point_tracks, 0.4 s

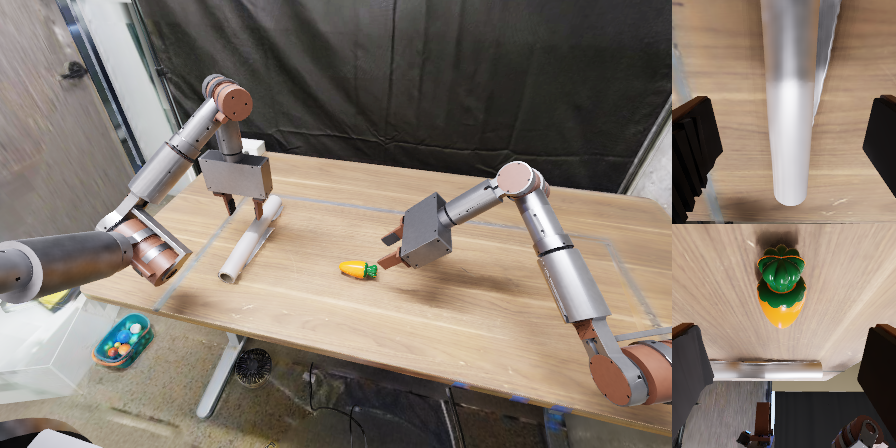R 112 59 698, -66 47 59, -22 63 -75, 64. L -221 -32 780, -1 76 65, 97 15 -17, 64. Base. Head 14 40. Camera 592, 0 -76 -65
0: (433.3, 225.2, 0.627)
1: (389.3, 238.3, 0.729)
2: (385.4, 264.9, 0.667)
10: (235.7, 167.7, 0.703)
11: (261.4, 213.4, 0.773)
12: (229.5, 208.3, 0.788)
base: (0.000, 0.000, 0.000)
head: (0.248, 0.697)

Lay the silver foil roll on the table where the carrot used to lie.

0: (437.6, 220.3, 0.621)
1: (392.4, 233.6, 0.723)
2: (388.7, 260.1, 0.661)
10: (234.6, 163.7, 0.695)
11: (261.0, 210.0, 0.765)
12: (229.0, 205.1, 0.780)
base: (0.000, 0.000, -0.001)
